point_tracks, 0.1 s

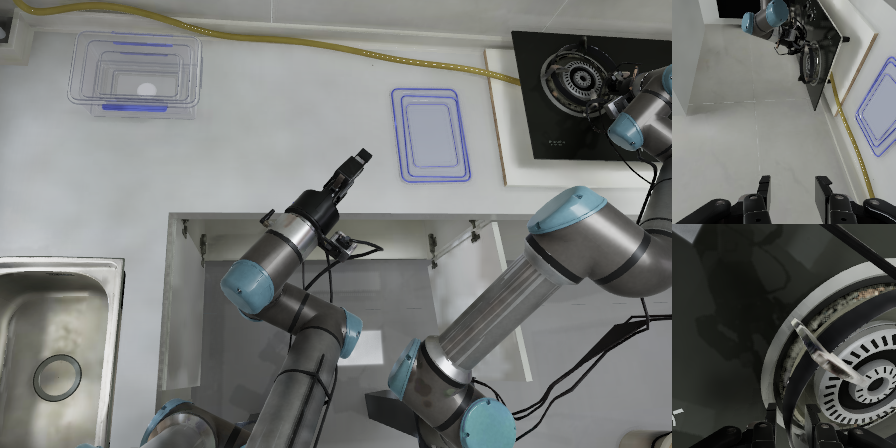R 737 -338 1270, 9 -15 98, -56 -83 -7, 27. L 42 -108 838, 57 -67 47, -27 39 88, 40. Camera 1151, 13 -30 -94
0: (635.4, 92.3, 1.152)
1: (616.1, 105.2, 1.272)
2: (607.1, 90.5, 1.268)
10: (319.9, 207.4, 0.781)
11: (354.4, 171.1, 0.864)
12: (365.3, 154.1, 0.811)

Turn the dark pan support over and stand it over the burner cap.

0: (643.6, 86.3, 1.127)
1: (622.8, 100.2, 1.247)
2: (613.7, 85.3, 1.244)
10: (319.9, 207.6, 0.781)
11: (354.5, 171.2, 0.864)
12: (365.3, 154.2, 0.811)
